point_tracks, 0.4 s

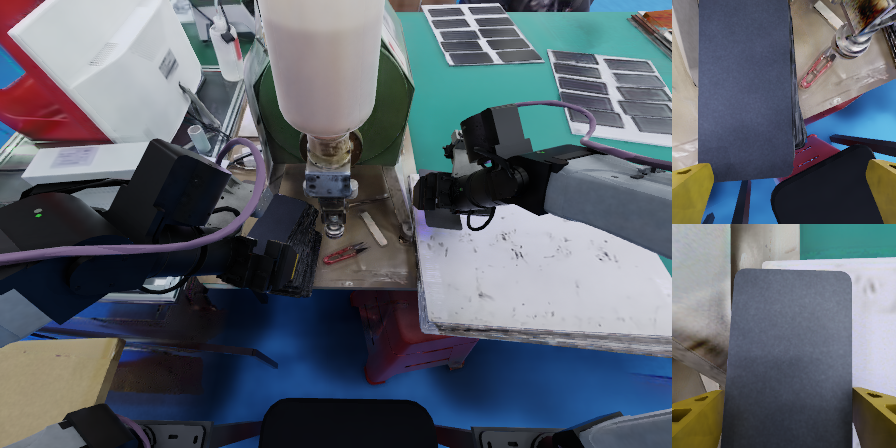R 206 -49 566, -12 3 99, 99 7 12, 72. L -116 45 438, 35 12 93, 90 21 -37, 91. Camera 561, -1 -54 -84
0: (477.9, 190.6, 0.447)
1: (418.5, 197.4, 0.561)
2: (462.8, 200.9, 0.571)
10: (196.0, 250.6, 0.327)
11: (290.3, 263.2, 0.417)
12: (231.2, 244.8, 0.458)

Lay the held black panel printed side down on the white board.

0: (476.0, 185.0, 0.461)
1: (426.0, 195.4, 0.580)
2: (466.2, 195.9, 0.581)
10: (198.6, 244.9, 0.331)
11: (285.6, 258.7, 0.431)
12: (225.0, 236.8, 0.462)
